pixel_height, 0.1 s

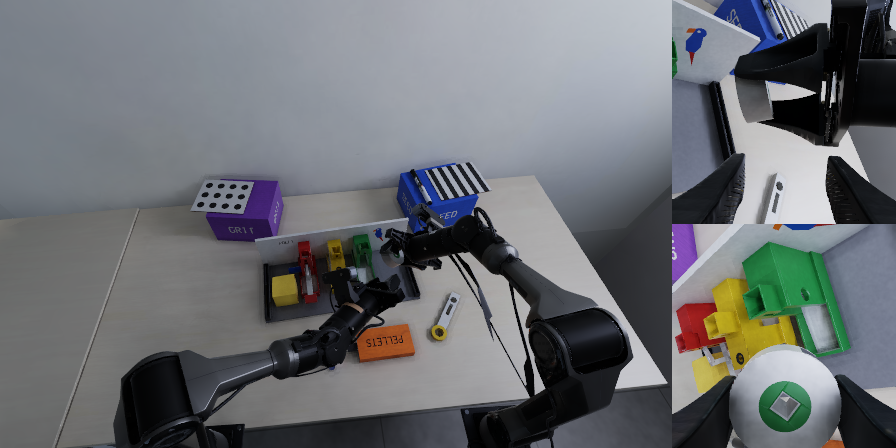R 119 701 451, -58 76 29, 75 64 -17, 56. L 85 662 355, 58 34 74, 69 -69 -22, 48. Camera 874, -2 79 62, 100 3 0

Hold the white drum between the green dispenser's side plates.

R374260193501498518473 L366285218512468504494
